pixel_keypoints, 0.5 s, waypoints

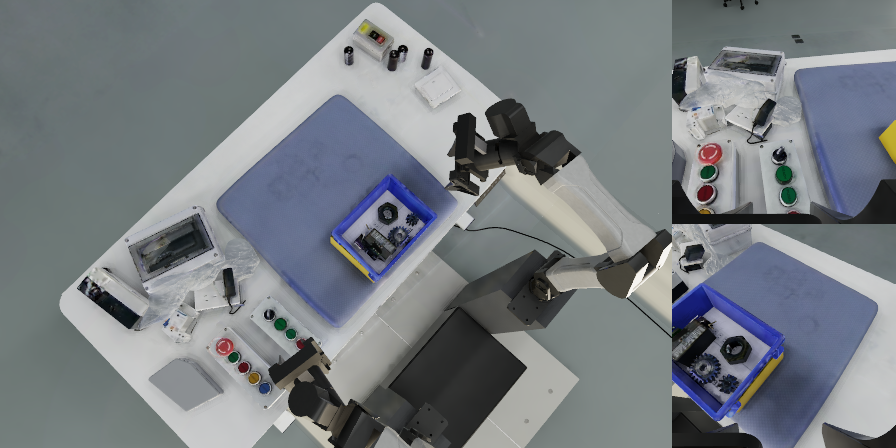R 251 -114 1117, -72 9 69, 12 -96 25, 74. L -87 265 1066, -52 -55 66, 80 -58 14, 51. Camera 1292, 0 -24 -97

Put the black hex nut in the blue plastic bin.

R669407495613446495617390492 L487757501471676500445704501
